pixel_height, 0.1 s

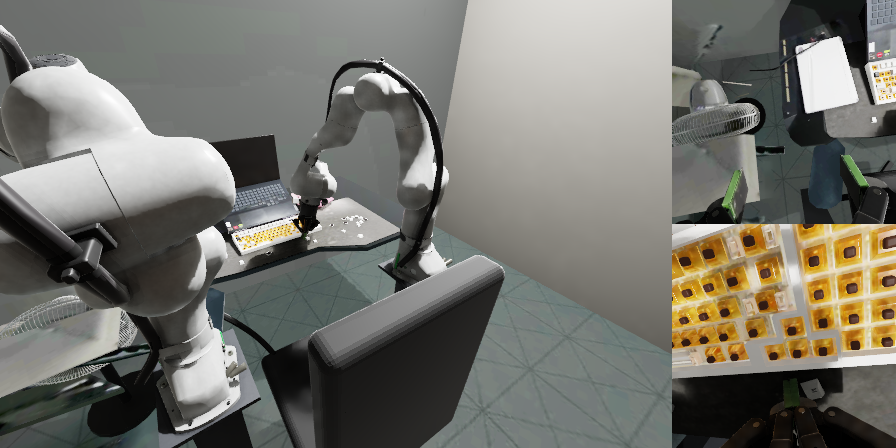R -150 669 1086, -22 97 -12, 85 26 47, 0. L -592 285 721, -26 87 41, 85 1 52, 87. Camera 689, 0 49 87, 100 0 0

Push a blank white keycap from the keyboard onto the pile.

R310235021500500500500
